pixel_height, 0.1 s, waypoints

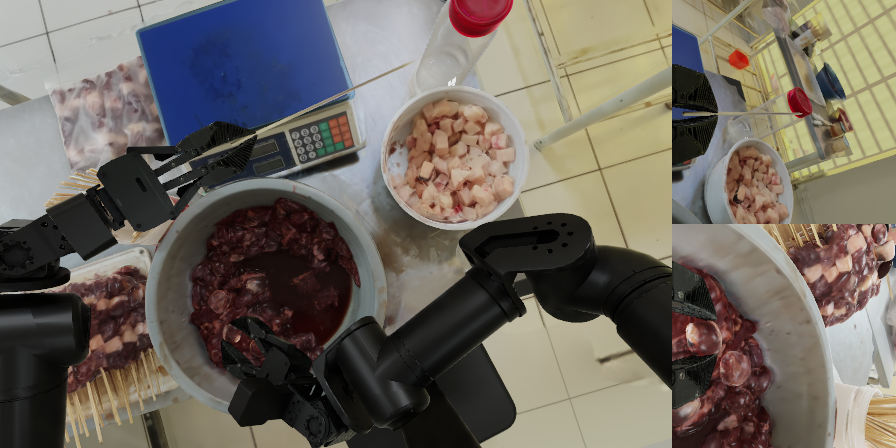R -198 660 -146, -75 57 33, 40 0 92, 31. L -119 448 140, 77 35 54, 38 42 -82, 3. Camera 735, -2 100 7, 100 2 0

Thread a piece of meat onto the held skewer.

R218324145501494508496 L247138286500500500497
